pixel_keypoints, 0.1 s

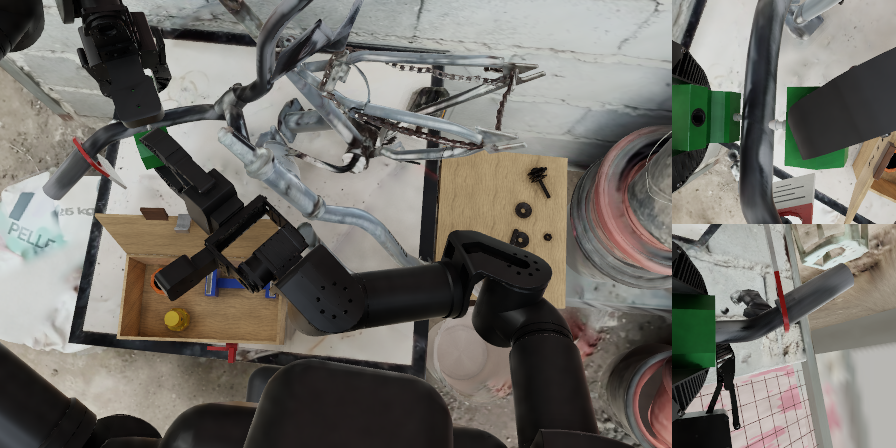R -253 -106 770, -72 -65 23, 8 -41 -91, 58. L -286 -200 803, -15 18 97, -93 32 -20, 44. Camera 1051, 0 -22 -98

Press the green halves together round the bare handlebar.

R377469500323397476316377525 L288240508299303512312298501
